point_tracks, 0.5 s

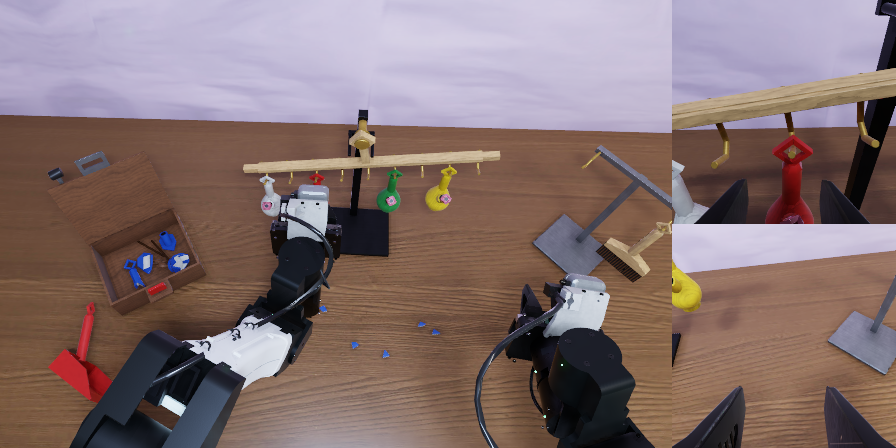R 280 98 670, 14 -61 78, 99 16 -5, 37. L -39 -40 773, 6 -81 59, 100 7 -1, 38. Camera 849, 2 -47 -88
0: (560.2, 370.0, 0.576)
1: (520.0, 292.4, 0.671)
2: (562.3, 299.6, 0.669)
10: (303.6, 263.5, 0.702)
11: (329.7, 199.6, 0.772)
12: (293.2, 197.1, 0.773)

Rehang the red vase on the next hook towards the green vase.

0: (607.5, 422.9, 0.557)
1: (554.9, 348.2, 0.666)
2: (598.4, 356.6, 0.661)
10: (304.5, 262.8, 0.701)
11: (331.4, 198.7, 0.770)
12: (294.4, 195.9, 0.771)
